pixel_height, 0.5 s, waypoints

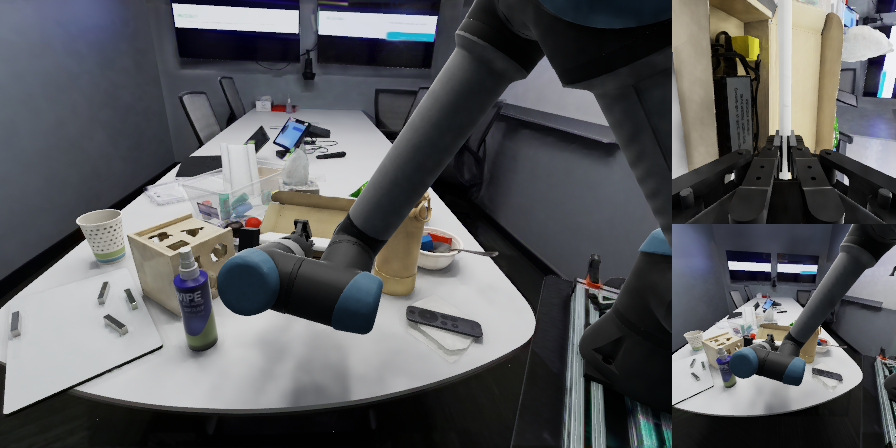R -46 334 581, 18 35 92, 6 -94 34, 4. Camera 446, 1 43 90, 100 -3 0

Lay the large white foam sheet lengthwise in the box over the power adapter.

R308255088501502499496
